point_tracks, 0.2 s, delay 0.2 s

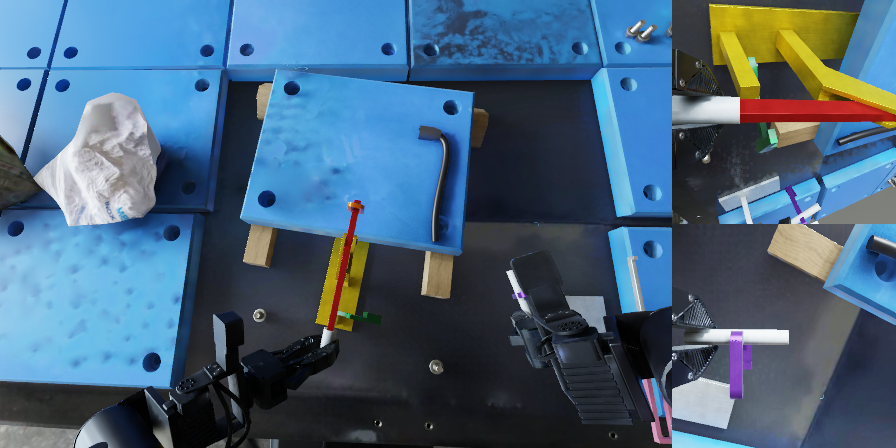R 341 161 598, 30 2 95, 90 -33 -27, 14. L -14 228 636, 77 -17 62, 64 13 -76, 24. Camera 764, -4 -24 -97
0: (549.8, 334.5, 0.483)
1: (519.0, 317.5, 0.602)
2: (539.4, 312.5, 0.593)
10: (272.3, 373.5, 0.562)
11: (336.2, 350.1, 0.620)
12: (321.5, 340.8, 0.653)

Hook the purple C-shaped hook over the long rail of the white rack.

0: (594.7, 339.4, 0.490)
1: (569.3, 322.7, 0.603)
2: (582.8, 323.0, 0.595)
10: (275.7, 376.5, 0.573)
11: (334.4, 350.0, 0.638)
12: (327.9, 345.4, 0.653)
